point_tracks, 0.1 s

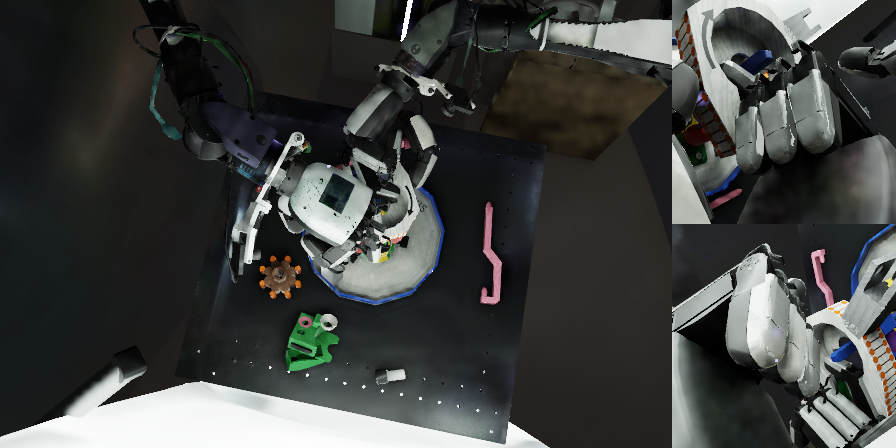R -1 24 988, 19 36 91, -89 -33 31, 89, tips 13 131 73, 16 15 81, 16 74 8, 35 72 0, 52 73 -14. L 98 -54 1047, 31 80 52, -90 43 -11, 16, tips 33 -88 66, 30 -45 68, 20 -72 11, 36 -69 -3, 50 -67 -14. Camera 1182, 0 -25 -97
0: (315.7, 207.7, 0.879)
1: (372.0, 255.9, 0.971)
2: (299.1, 228.3, 1.006)
3: (0.013, 0.131, 0.073)
4: (0.016, 0.015, 0.081)
5: (0.016, 0.074, 0.008)
6: (0.035, 0.072, 0.000)
7: (0.052, 0.073, -0.014)
10: (381.5, 111.9, 0.984)
11: (394.0, 191.4, 1.045)
12: (416.3, 180.9, 1.049)
13: (0.033, -0.088, 0.066)
14: (0.030, -0.045, 0.068)
15: (0.020, -0.072, 0.011)
16: (0.036, -0.069, -0.003)
17: (0.050, -0.067, -0.014)

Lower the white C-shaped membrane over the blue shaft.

0: (315.6, 207.8, 0.879)
1: (373.9, 256.7, 0.970)
2: (297.2, 227.6, 1.006)
10: (380.7, 111.5, 0.987)
11: (398.6, 188.8, 1.047)
12: (411.1, 182.9, 1.050)
13: (0.033, -0.089, 0.066)
14: (0.030, -0.044, 0.068)
